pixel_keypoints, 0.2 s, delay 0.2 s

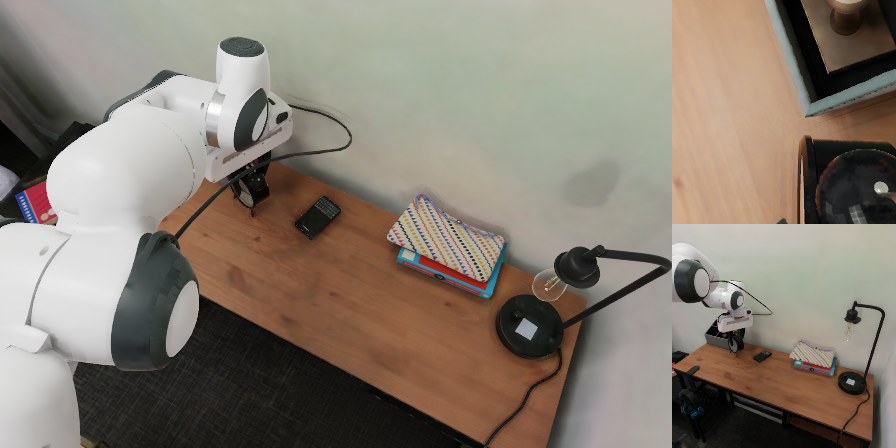R -184 -87 998, -13 56 82, 71 -53 47, 49. Camera 929, 0 -45 -89

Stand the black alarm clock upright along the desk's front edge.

R411376487407439500418430479
